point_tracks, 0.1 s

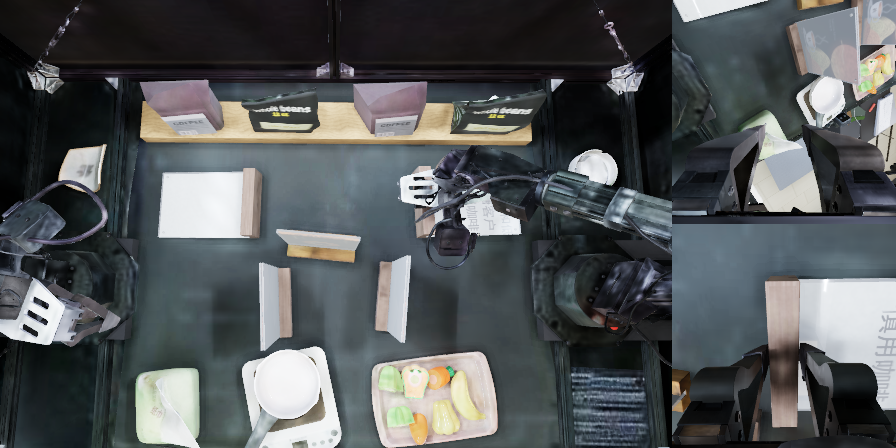R 167 -47 819, -10 15 98, 99 -2 10, 23. L -302 117 568, 41 23 88, 87 20 -46, 33. Camera 865, 0 -14 -99
0: (449.3, 182.7, 0.701)
1: (415.3, 198.6, 0.817)
2: (437.7, 198.4, 0.821)
10: (-0.8, 309.6, 0.462)
11: (113.5, 321.3, 0.556)
12: (88.0, 309.1, 0.580)

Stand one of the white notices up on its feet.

0: (449.7, 179.2, 0.692)
1: (419.6, 194.5, 0.808)
2: (430.1, 194.6, 0.811)
10: (-1.0, 309.8, 0.462)
11: (113.4, 321.3, 0.556)
12: (87.8, 309.1, 0.580)
